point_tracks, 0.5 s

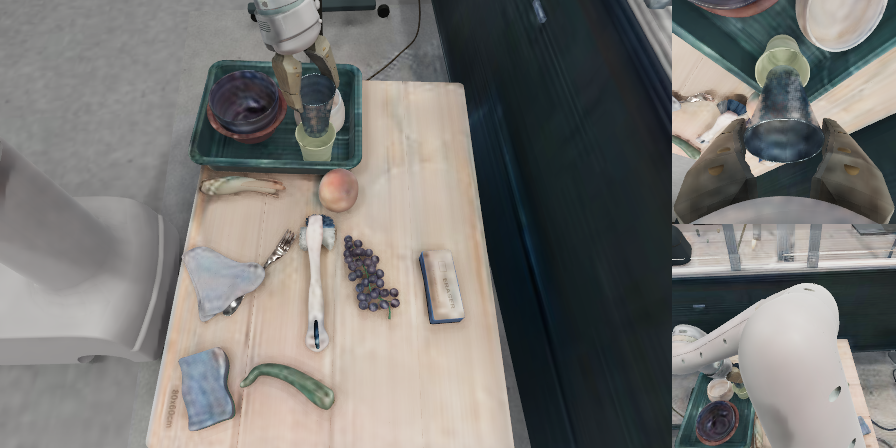R -38 -229 756, 25 66 71, 73 -61 31, 84. Camera 768, 1 -45 -89
0: (291.9, 26.4, 0.671)
1: (291.6, 109.2, 0.740)
2: (335.8, 78.5, 0.772)

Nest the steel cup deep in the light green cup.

0: (293.0, 43.7, 0.702)
1: (293.9, 120.8, 0.772)
2: (333.7, 92.6, 0.802)
